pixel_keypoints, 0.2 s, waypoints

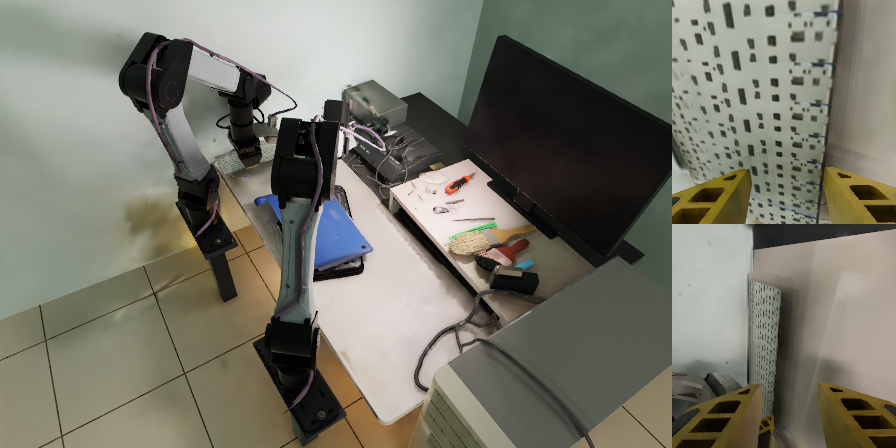R -63 -187 1148, -33 -11 94, 41 88 25, 34. L -242 -176 1201, -8 60 79, 48 72 -50, 43. Camera 787, -1 -68 -73

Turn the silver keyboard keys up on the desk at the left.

R486383544466362529469388533 L406339493414402498404375498
